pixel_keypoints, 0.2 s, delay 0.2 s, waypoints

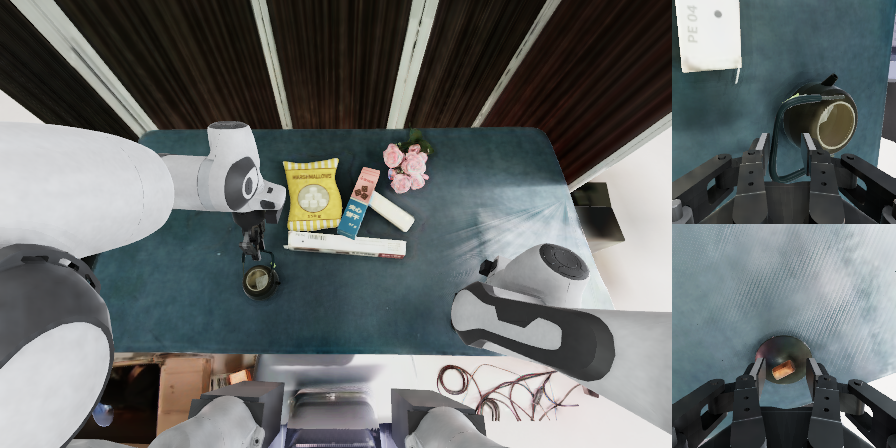R 323 237 699, -6 56 83, 89 40 -21, 37. L -203 67 741, -1 76 65, -6 64 -76, 30. Camera 775, -2 -40 -92

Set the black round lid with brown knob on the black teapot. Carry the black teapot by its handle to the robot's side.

R655622503626641498634648509 L415484515423541531425532500
